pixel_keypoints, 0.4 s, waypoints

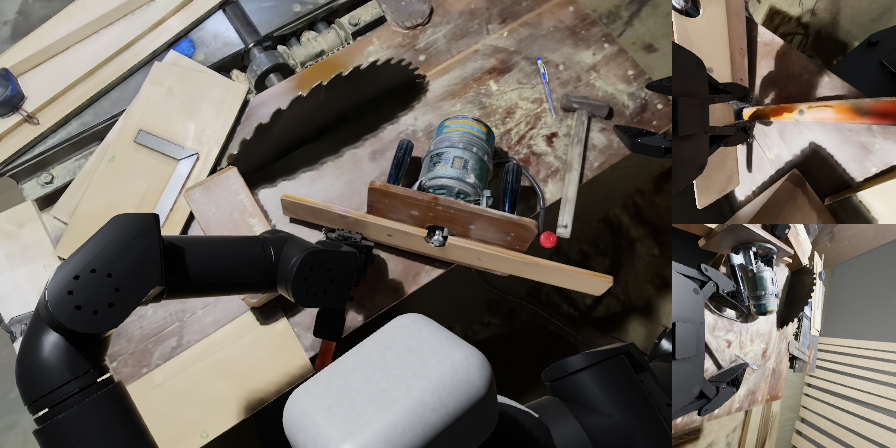R 468 -191 820, -62 -37 69, 66 -73 19, 92. L 30 38 979, 8 -9 99, -97 -22 6, 24. Camera 963, 0 -28 -96

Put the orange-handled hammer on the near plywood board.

L509542500506528499517529501
